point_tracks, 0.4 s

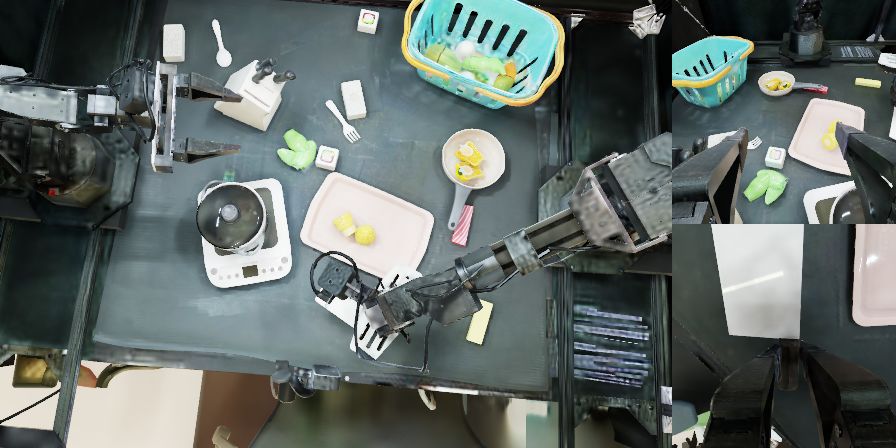R 84 156 877, 2 21 98, 53 -83 17, 14. L -149 -148 762, 98 4 21, 1 98 -20, 71. Camera 953, 1 -21 -98
0: (392.0, 313.4, 0.760)
1: (380.5, 325.1, 0.874)
2: (390.8, 307.7, 0.880)
10: (148.1, 116.5, 0.736)
11: (233.3, 152.5, 0.753)
12: (235.2, 94.2, 0.771)

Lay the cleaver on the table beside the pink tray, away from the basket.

0: (390.6, 321.5, 0.767)
1: (380.3, 329.0, 0.882)
2: (386.2, 318.8, 0.886)
10: (148.1, 116.5, 0.736)
11: (233.3, 152.5, 0.753)
12: (235.2, 94.1, 0.771)
